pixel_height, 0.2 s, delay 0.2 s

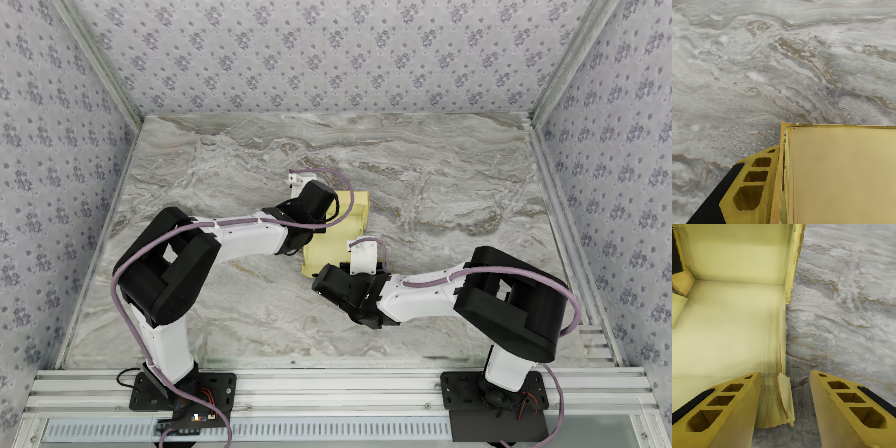R 54 825 372, 6 64 77, 100 -8 -1, 43. L -82 806 508, -2 71 71, 100 2 1, 5. Camera 855, -1 86 50, 100 1 0

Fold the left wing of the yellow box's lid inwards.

R365269033503501505501 L305211049500500500495
